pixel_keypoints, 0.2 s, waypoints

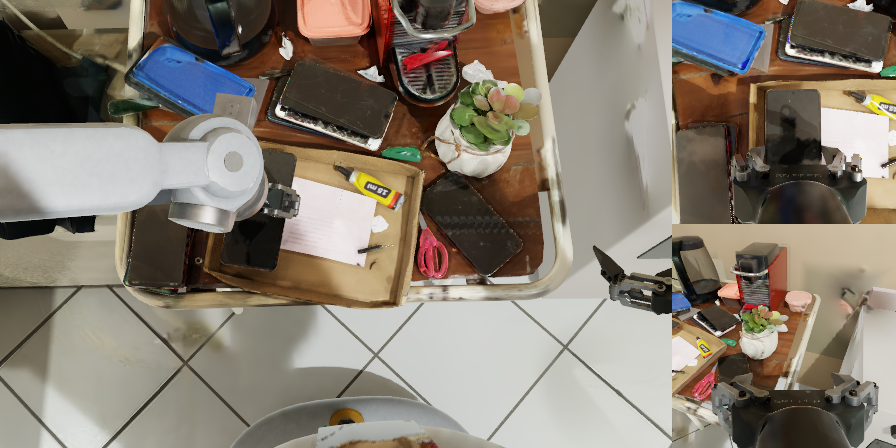R 344 8 869, -28 -56 78, 94 -34 10, 102. L -102 -25 1001, 6 9 99, 99 14 -7, 76. Camera 1002, 0 -28 -96

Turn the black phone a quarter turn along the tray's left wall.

L408459517454484516395471515
